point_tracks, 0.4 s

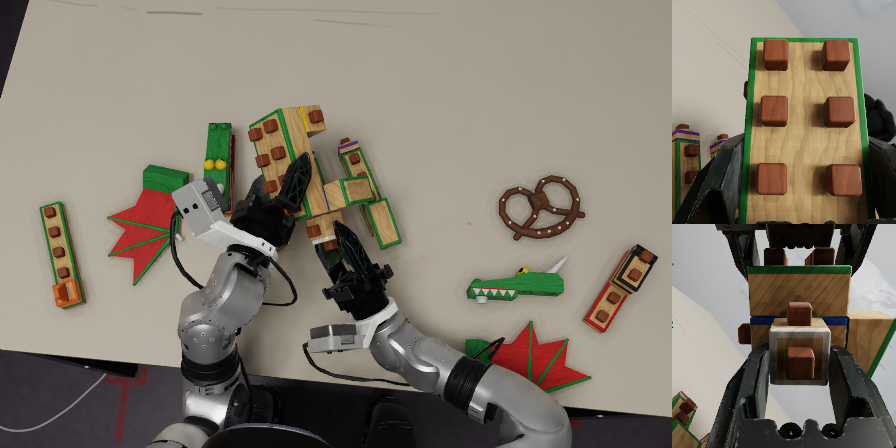R -8 10 785, -47 -87 -16, 63 -21 -75, 31. L -58 -65 762, 30 -83 47, 63 -20 -75, 63. Camera 919, 0 -30 -95
0: (375.3, 316.3, 0.804)
1: (316.8, 236.5, 0.804)
2: (343.2, 228.2, 0.766)
10: (249.0, 255.3, 0.705)
11: (307.6, 158.8, 0.730)
12: (266.9, 177.3, 0.793)

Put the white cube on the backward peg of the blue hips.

0: (375.4, 316.0, 0.804)
1: (313.6, 237.2, 0.809)
2: (347.2, 226.6, 0.760)
10: (249.1, 254.6, 0.705)
11: (297.0, 162.8, 0.745)
12: (276.4, 172.3, 0.777)
